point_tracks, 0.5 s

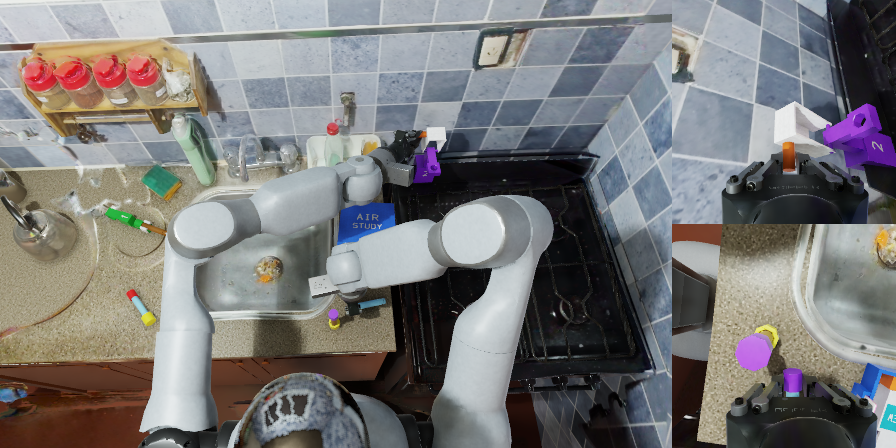R 37 216 1149, 3 43 90, -19 -88 43, 22. L 216 -228 1143, 57 -46 67, 4 84 55, 16. Camera 1143, -2 -43 -90
0: (350.6, 294.3, 1.040)
1: (352.1, 315.5, 1.140)
2: (348.8, 299.9, 1.157)
10: (397.8, 151.6, 1.063)
11: (419.8, 141.5, 1.153)
12: (420.7, 128.4, 1.134)

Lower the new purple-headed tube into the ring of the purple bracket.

0: (381.9, 275.9, 0.973)
1: (374.1, 295.7, 1.077)
2: (372.8, 287.7, 1.085)
10: (397.7, 151.6, 1.062)
11: (420.0, 138.7, 1.149)
12: (420.5, 131.4, 1.138)
